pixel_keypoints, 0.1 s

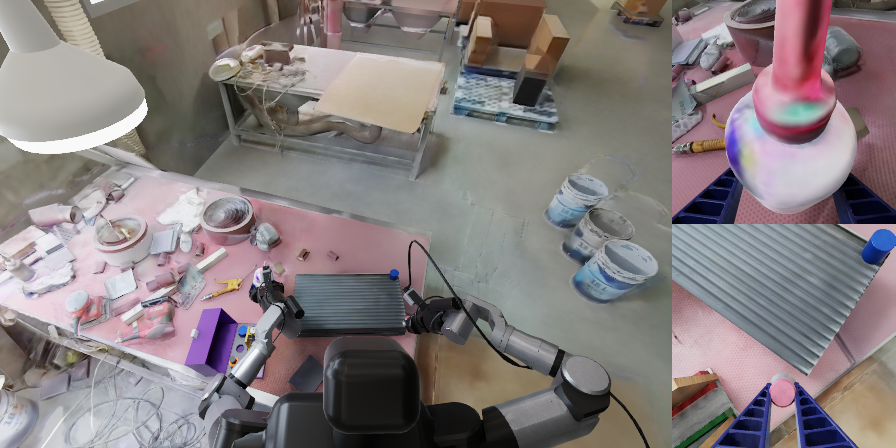R 250 331 1073, -35 24 90, 79 -45 42, 20. L -296 232 1235, -45 -33 83, 89 -17 42, 64. Camera 1234, 2 -66 -75

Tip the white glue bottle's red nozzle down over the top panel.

R593644500569645503575639497 L433611509432586506416593513
